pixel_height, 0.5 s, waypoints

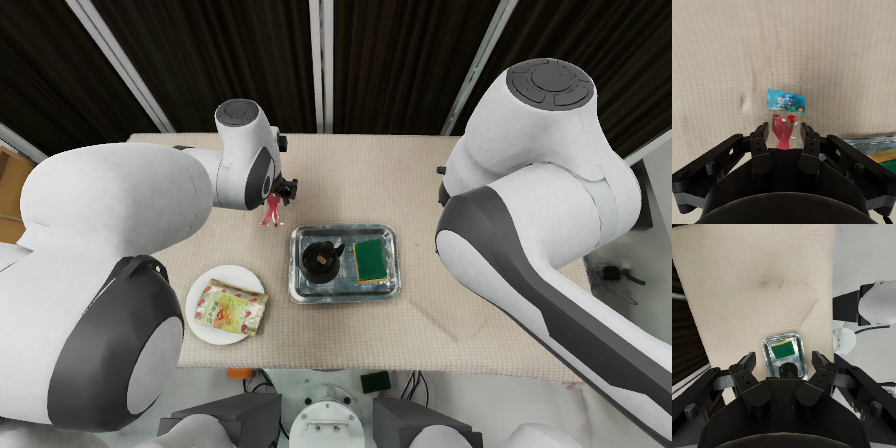R 182 571 223, 0 100 0, -15 0 -99, 85. L -150 810 384, 2 100 0, 100 -2 -6, 49. Camera 876, 0 93 37, 100 0 0

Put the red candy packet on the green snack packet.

R444225305500501500501 L247210116502571493490
